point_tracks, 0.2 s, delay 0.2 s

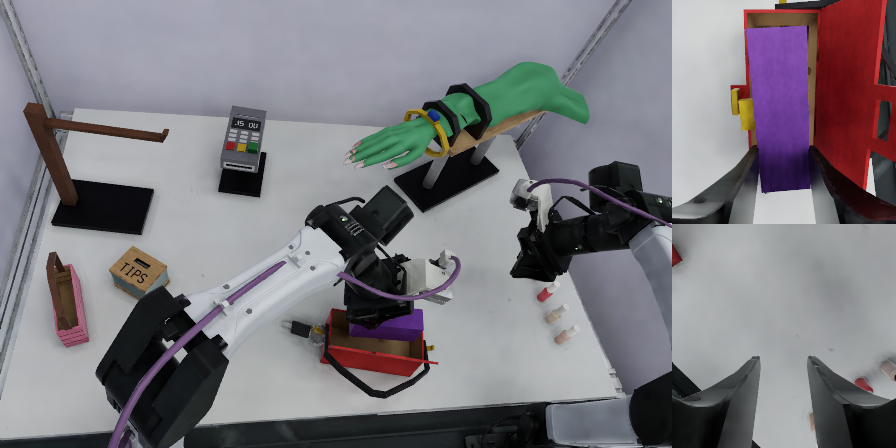R 321 67 860, -62 17 77, 54 -62 57, 35. L 64 141 783, 46 56 69, -8 80 -59, 36. Camera 859, 18 -57 -80
0: (588.7, 253.6, 0.767)
1: (514.1, 273.0, 0.844)
2: (524.4, 252.2, 0.875)
10: (342.1, 276.4, 0.701)
11: (375.8, 329.0, 0.767)
12: (376.9, 297.0, 0.800)

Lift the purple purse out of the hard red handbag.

0: (588.7, 253.5, 0.767)
1: (514.2, 272.9, 0.844)
2: (524.3, 252.3, 0.875)
10: (320.5, 267.6, 0.680)
11: (361.6, 306.9, 0.759)
12: (361.9, 295.1, 0.770)
